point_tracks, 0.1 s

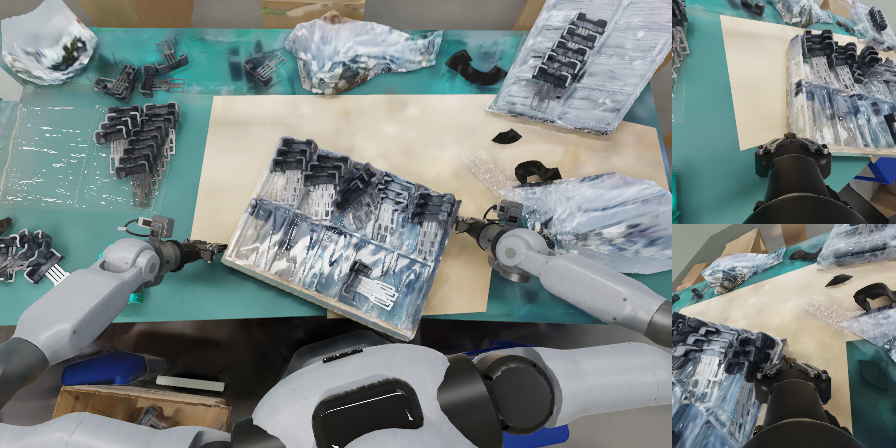R 312 -19 1171, -20 -26 94, 96 12 24, 0. L -283 57 1148, 44 -7 90, 89 21 -42, 0. Camera 1148, 0 -29 -96
0: (477.1, 229.1, 1.058)
1: (450.8, 216.4, 1.169)
2: (457.7, 217.3, 1.174)
10: (192.8, 251.8, 1.040)
11: (229.5, 247.1, 1.143)
12: (223.5, 245.3, 1.152)

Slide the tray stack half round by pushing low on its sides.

0: (475.2, 218.2, 1.063)
1: (447.1, 205.2, 1.171)
2: (453.8, 205.5, 1.176)
10: (203.2, 265.8, 1.027)
11: (239.5, 260.8, 1.131)
12: (233.1, 259.2, 1.140)
